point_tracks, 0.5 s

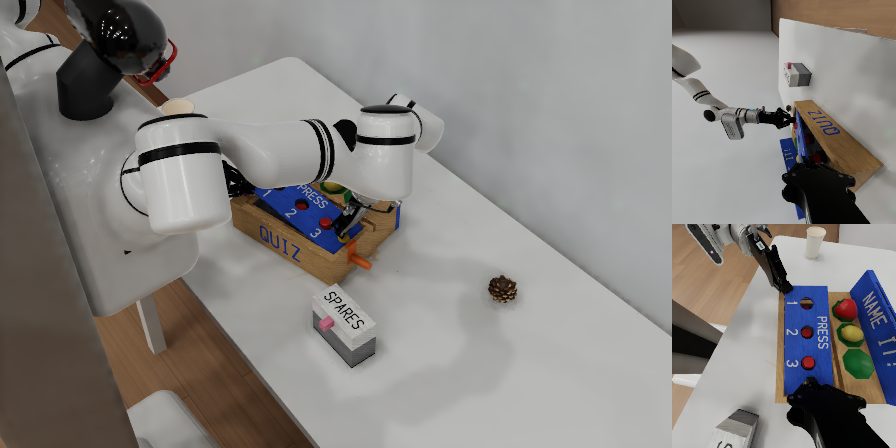R 11 14 1355, -29 50 82, 64 -54 55, 0. L -157 -68 1389, 98 20 9, -19 59 79, 5. Camera 1032, 0 -72 -70
0: (363.1, 196.6, 1.257)
1: (338.5, 235.0, 1.349)
2: (345.6, 229.0, 1.360)
10: (186.6, 173.5, 1.378)
11: (250.5, 191.1, 1.399)
12: (251.9, 182.6, 1.379)

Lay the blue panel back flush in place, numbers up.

0: (363.1, 196.8, 1.257)
1: (338.5, 235.3, 1.349)
2: (345.6, 229.3, 1.360)
10: (185.4, 173.4, 1.378)
11: (249.0, 193.1, 1.403)
12: (251.0, 180.2, 1.373)
